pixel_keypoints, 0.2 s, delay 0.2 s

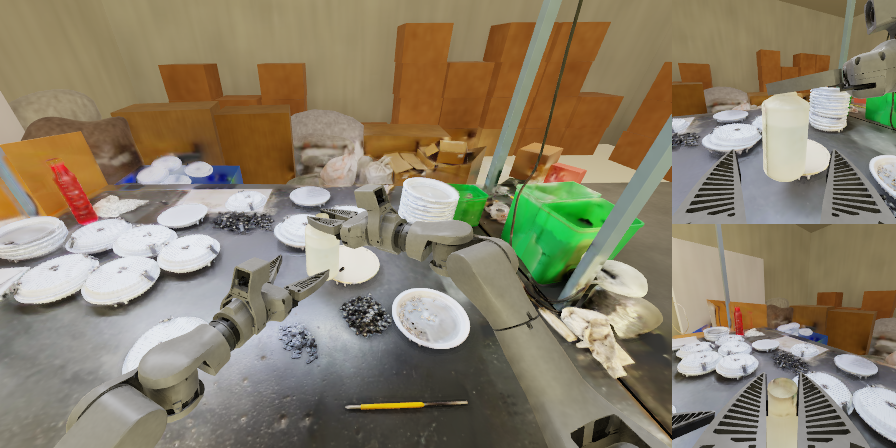R -45 -18 693, -73 -17 67, 67 -40 63, 40. L -81 103 651, 41 -30 86, 91 21 -36, 119. Base. Camera 586, -1 -84 -54

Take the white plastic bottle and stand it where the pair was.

R518501499479492516485487481 L436603500493577498442552502 B500500500
